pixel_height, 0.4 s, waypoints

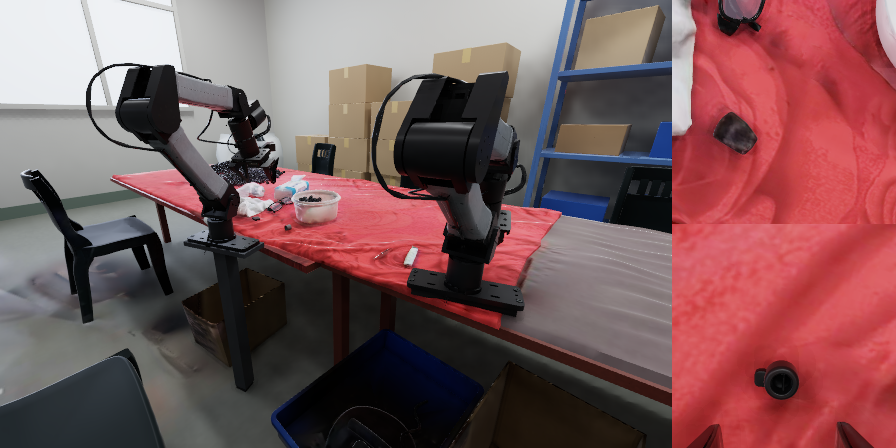R 322 279 614, 16 93 33, 90 0 -44, 40. L -244 176 921, 13 92 38, 94 0 -33, 96. Camera 331, 0 34 94, 100 1 0

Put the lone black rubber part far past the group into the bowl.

R475255023500499500501 L259179154500500500501
